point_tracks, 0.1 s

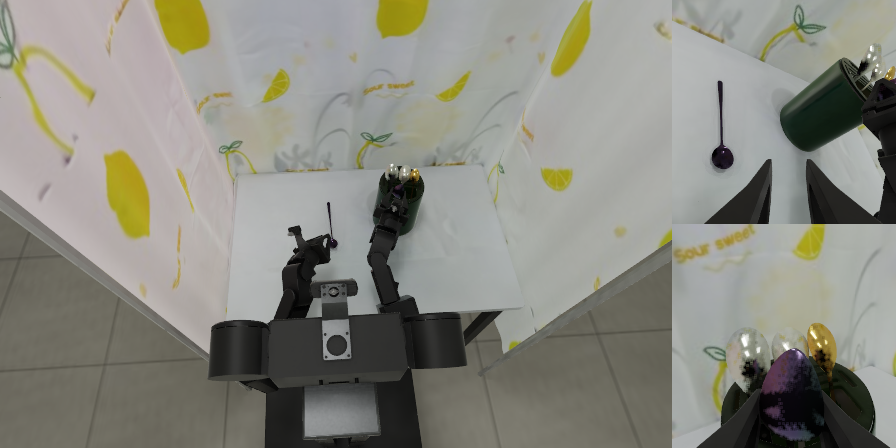R 193 -97 1272, 32 -86 40, 94 32 -6, 36. L -35 43 1233, 43 -56 71, 77 -19 -61, 23. Camera 1287, -2 -50 -87
0: (387.6, 226.0, 1.224)
1: (389.4, 189.8, 1.274)
2: (406.6, 195.5, 1.270)
10: (305.5, 263.0, 1.147)
11: (330.0, 237.0, 1.220)
12: (319.2, 239.4, 1.246)

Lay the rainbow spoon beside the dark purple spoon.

0: (387.6, 226.0, 1.224)
1: (395.0, 191.7, 1.272)
2: (401.1, 193.7, 1.271)
10: (305.5, 263.1, 1.147)
11: (330.1, 237.0, 1.220)
12: (319.0, 239.5, 1.247)
